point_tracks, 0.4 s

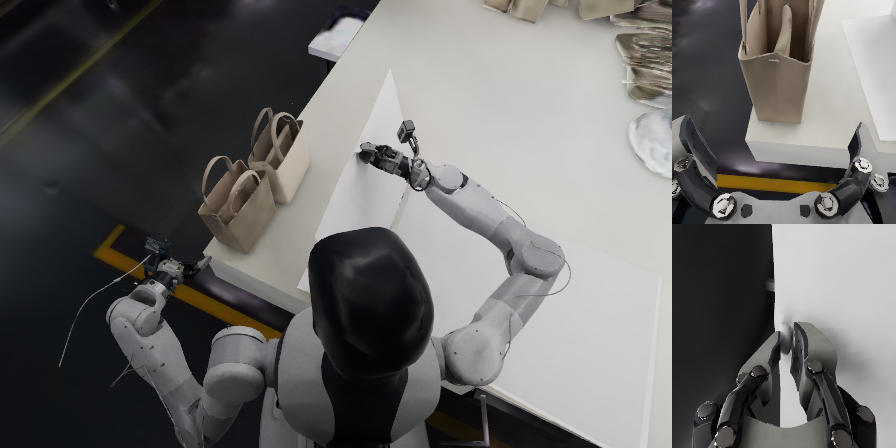R 73 -212 1099, -90 -43 3, -12 32 94, 8. L -413 70 1130, 34 -66 67, 94 29 -19, 126. Camera 1285, -1 -48 -88
0: (401.5, 165.9, 1.095)
1: (363.3, 145.2, 1.086)
2: (361.5, 150.3, 1.112)
10: (165.1, 280.1, 1.049)
11: (214.0, 256.4, 1.116)
12: (169.8, 240.8, 1.144)

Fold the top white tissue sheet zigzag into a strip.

0: (377.2, 164.4, 1.146)
1: (340.6, 144.8, 1.134)
2: (339.3, 148.1, 1.152)
10: (165.1, 280.3, 1.050)
11: (214.1, 256.7, 1.116)
12: (169.9, 241.1, 1.144)
